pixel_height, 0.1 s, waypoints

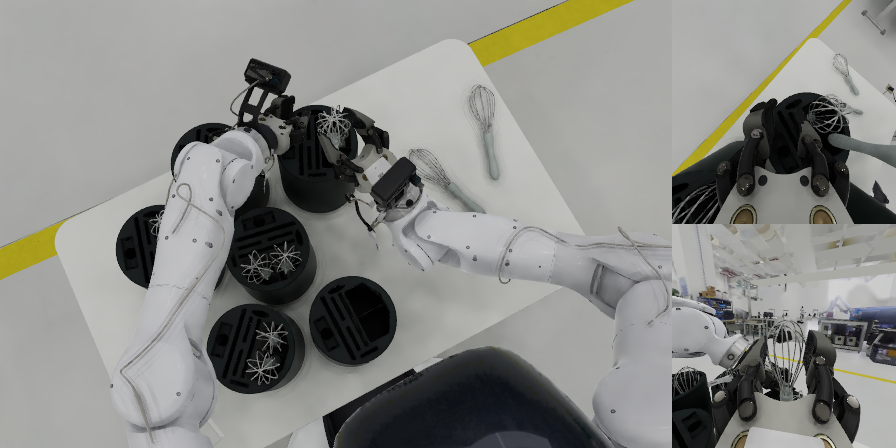R -1 838 333, -62 -51 60, 70 -3 71, 50. L -66 991 413, 46 61 65, 88 -20 -43, 21. Camera 1227, 0 98 21, 100 0 0

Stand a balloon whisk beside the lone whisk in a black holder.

R335134338489499488458 L299115232499500500501
